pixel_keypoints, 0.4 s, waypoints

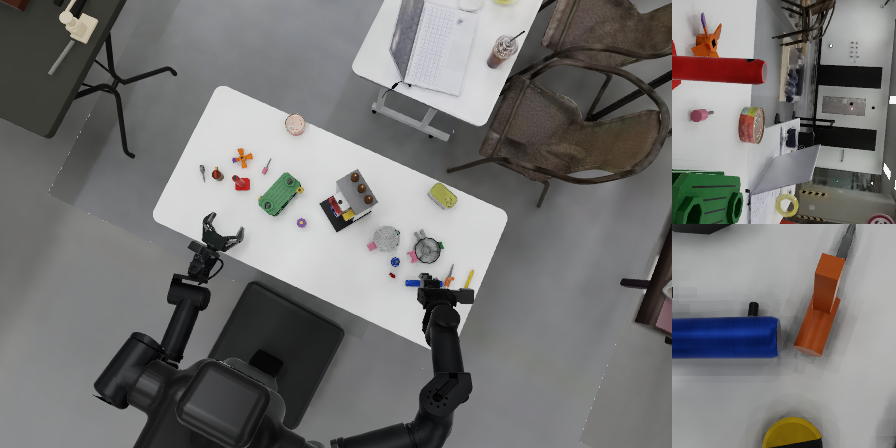R 307 214 1341, -1 -5 100, -4 100 5, 46. L -364 -26 1312, 46 -87 18, 89 45 -11, 107. Camera 1383, 0 -10 -100

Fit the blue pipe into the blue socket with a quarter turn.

R595601509586577508585601508
